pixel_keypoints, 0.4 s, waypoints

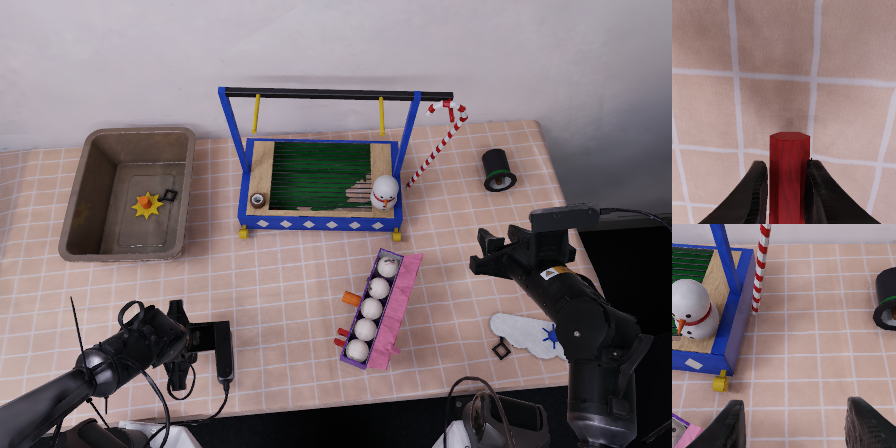R 245 16 654, -14 -42 90, 99 -11 10, 39. L -268 221 784, -14 33 93, 14 94 -31, 16. Camera 856, 2 -43 -90

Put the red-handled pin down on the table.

R707579500642520500682513501 L360676493372686501376669494
